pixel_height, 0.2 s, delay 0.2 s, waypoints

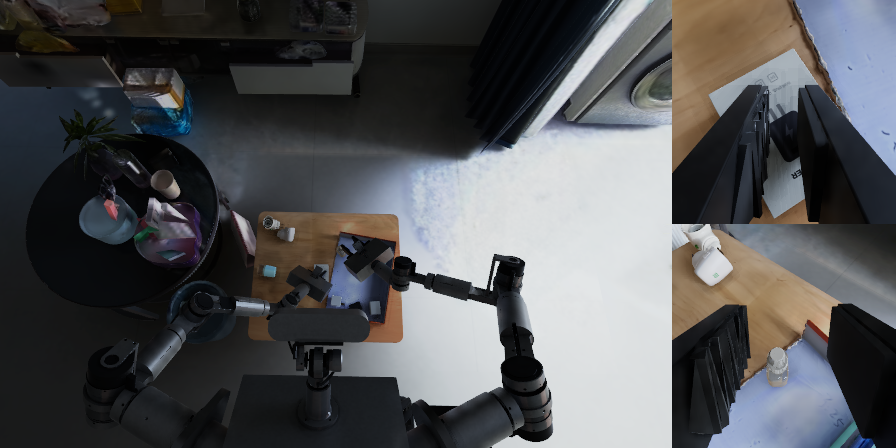R 69 1354 429, -47 63 62, 78 -3 62, 40. L -37 1487 358, 30 81 50, 86 0 -51, 14. Camera 1529, 1 94 35, 100 -1 0

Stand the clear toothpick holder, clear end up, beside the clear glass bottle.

R350245175500500499498 L321274043500500500501
